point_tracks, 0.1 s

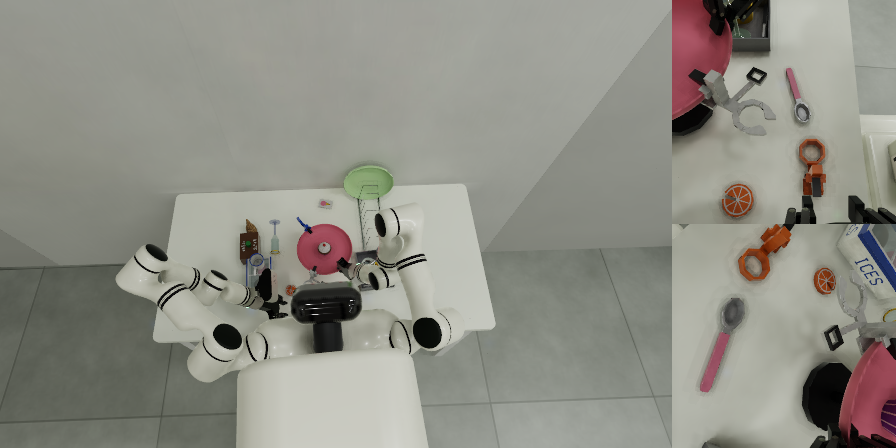R 18 154 1410, -35 3 94, -58 -80 -19, 6. L -176 281 1357, 48 35 80, 11 88 -46, 34. Camera 1438, -1 -46 -89
0: (354.7, 271.3, 1.298)
1: (343.3, 271.6, 1.413)
2: (339.0, 265.7, 1.408)
10: (260.4, 301.4, 1.261)
11: (283.5, 316.6, 1.345)
12: (282.6, 300.9, 1.369)

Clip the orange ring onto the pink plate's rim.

0: (354.7, 271.3, 1.298)
1: (342.8, 270.9, 1.412)
2: (339.5, 266.4, 1.408)
10: (262.3, 303.0, 1.282)
11: (287.8, 317.4, 1.360)
12: (286.9, 301.8, 1.385)
